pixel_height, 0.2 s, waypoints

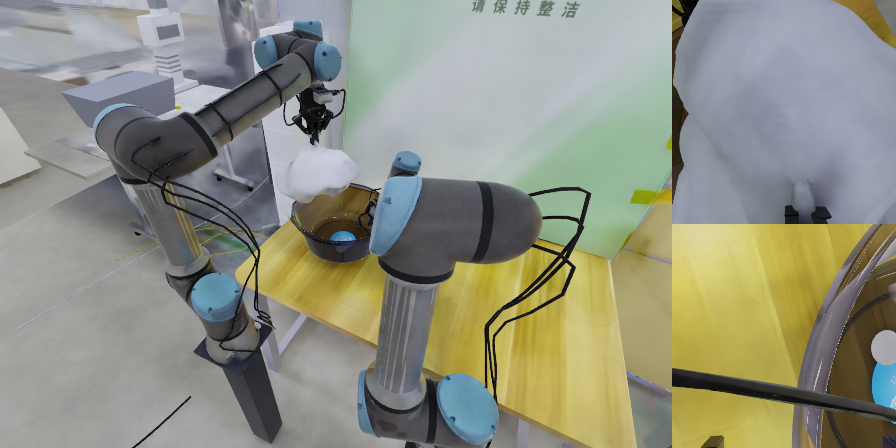R 148 740 831, -15 98 15, -69 -21 70, 87. L -71 453 952, 0 100 -1, -87 0 -49, 9. Camera 886, 0 64 77, 100 1 0

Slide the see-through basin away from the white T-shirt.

R380234142500500500501 L314140433500500500491
